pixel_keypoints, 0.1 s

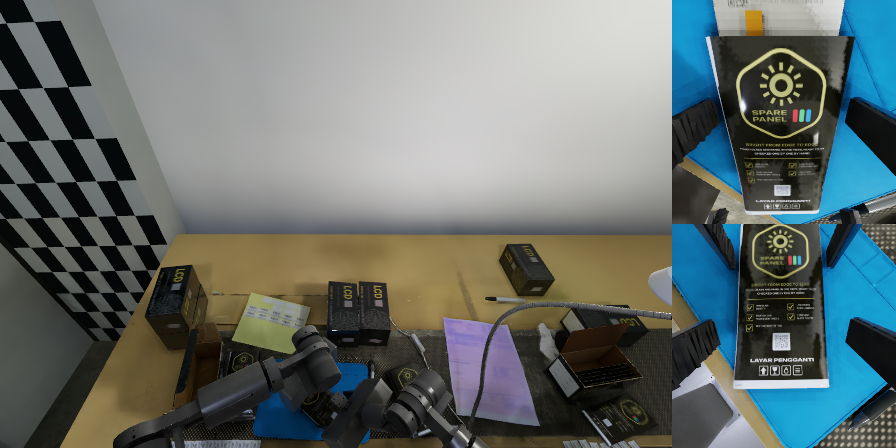R -2 484 827, -41 42 81, 63 -51 58, 96. L -68 465 879, -1 75 66, 63 -51 58, 93. Base. Camera 953, 1 -75 -66

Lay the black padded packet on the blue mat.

R519783515484809513512753512 L473724500490728502460781496 B500500500
